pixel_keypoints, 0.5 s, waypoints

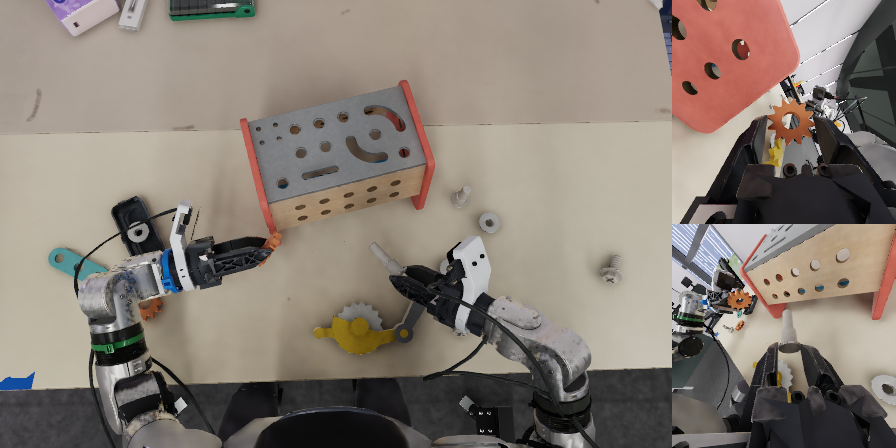R 90 69 741, -78 -35 52, 63 -40 67, 25. L -99 33 736, 96 -24 11, 16 20 -97, 51. Camera 847, 1 -26 -97

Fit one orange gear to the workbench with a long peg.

R622622505531589493538577474 L370566523454535523456531471
